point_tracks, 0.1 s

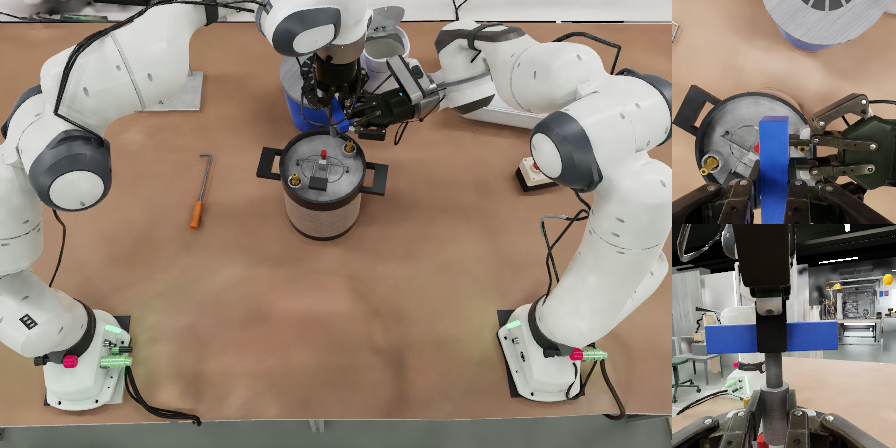R 5 -214 1153, -93 33 -17, -38 -84 39, 24. L -2 -237 1098, -2 43 90, 93 -33 18, 23. Camera 1250, 2 -42 -91
0: (388.6, 108.6, 1.173)
1: (342.1, 133.0, 1.144)
2: (334.3, 117.2, 1.161)
10: (336.0, 68.6, 0.989)
11: (344.6, 105.6, 1.101)
12: (325.1, 111.9, 1.094)

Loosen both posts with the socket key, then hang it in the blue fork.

0: (388.5, 108.5, 1.173)
1: (345.1, 139.4, 1.137)
2: (331.2, 111.1, 1.168)
10: (336.1, 68.5, 0.989)
11: (339.4, 107.2, 1.099)
12: (330.5, 110.1, 1.096)
